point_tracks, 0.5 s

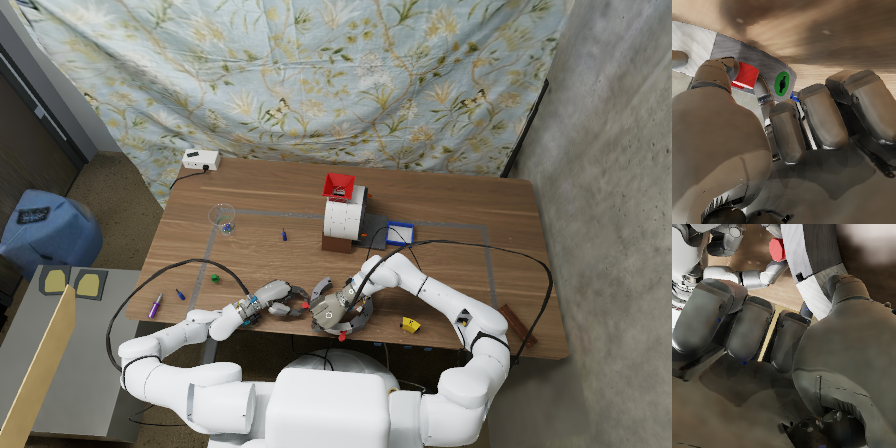R -53 308 1335, -35 15 92, 80 -47 38, 21, tips -34 -157 232, -32 -188 233, -9 -152 134, 12 -153 130, 32 -157 124. L -102 275 1362, 73 48 48, 31 -86 40, 16, tips -51 155 225, -51 182 227, -23 155 127, -2 156 126, 18 164 119. Camera 1329, 1 -54 -84
0: (332.4, 320.1, 1.224)
1: (314.8, 321.2, 1.327)
2: (324.9, 314.3, 1.343)
3: (-0.034, -0.157, 0.232)
4: (-0.032, -0.188, 0.233)
5: (-0.009, -0.152, 0.134)
6: (0.012, -0.153, 0.130)
7: (0.032, -0.157, 0.124)
10: (276.9, 291.6, 1.303)
11: (307.3, 300.9, 1.369)
12: (303.7, 311.2, 1.354)
13: (-0.051, 0.155, 0.225)
14: (-0.051, 0.182, 0.227)
15: (-0.023, 0.155, 0.127)
16: (-0.002, 0.156, 0.126)
17: (0.018, 0.164, 0.119)

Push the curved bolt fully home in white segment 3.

0: (332.5, 319.7, 1.225)
1: (317.5, 319.0, 1.332)
2: (322.5, 315.7, 1.339)
10: (278.1, 291.3, 1.304)
11: (307.5, 303.9, 1.364)
12: (305.3, 309.4, 1.357)
15: (-0.023, 0.155, 0.128)
